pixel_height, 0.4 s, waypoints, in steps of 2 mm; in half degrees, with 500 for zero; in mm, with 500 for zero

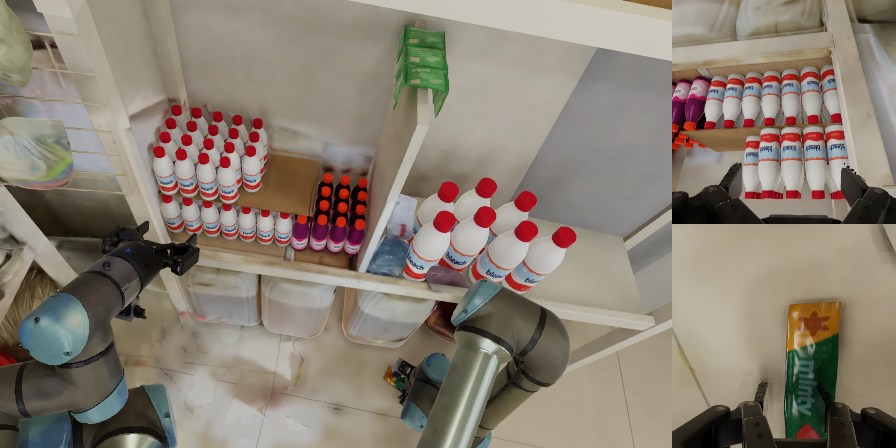R 425 1450 292, 0 100 0, 57 0 82, 45. L -209 740 421, 20 54 82, -97 0 24, 87. Camera 1469, 11 84 53, 99 -13 0

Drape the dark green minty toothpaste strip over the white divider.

R406392009500500500459
